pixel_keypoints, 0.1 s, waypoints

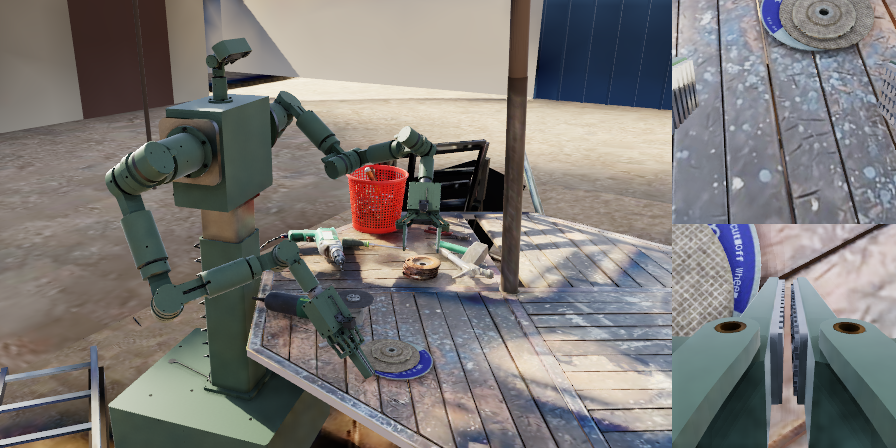R 74 349 1494, 56 83 -7, -52 29 -80, 3. L 236 73 1745, -13 86 -49, -98 -5 16, 83. Camera 861, 0 -94 -34

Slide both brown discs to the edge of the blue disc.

R503651498533712496529716500 L587484500564537500604541499
